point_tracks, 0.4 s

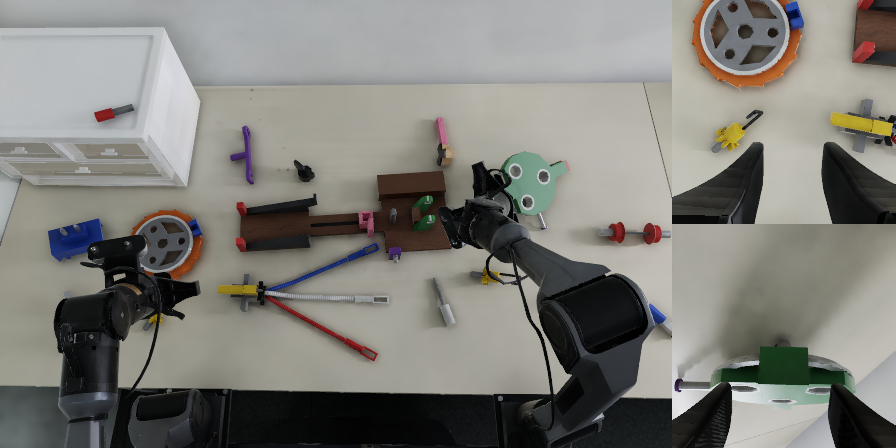R 314 -47 971, 42 -20 88, -37 -93 -4, 51. L -283 100 799, -3 -4 100, 99 -15 2, 30. Camera 989, -4 -37 -93
0: (489.6, 211.1, 0.865)
1: (505.6, 216.9, 0.973)
2: (492.5, 182.7, 0.970)
10: (128.3, 301.9, 0.679)
11: (173.0, 284.3, 0.800)
12: (141.6, 289.3, 0.799)

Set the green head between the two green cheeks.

0: (491.3, 207.8, 0.879)
1: (506.5, 214.4, 0.987)
2: (493.3, 180.3, 0.985)
10: (128.2, 301.9, 0.679)
11: (172.9, 284.4, 0.800)
12: (141.7, 289.2, 0.799)
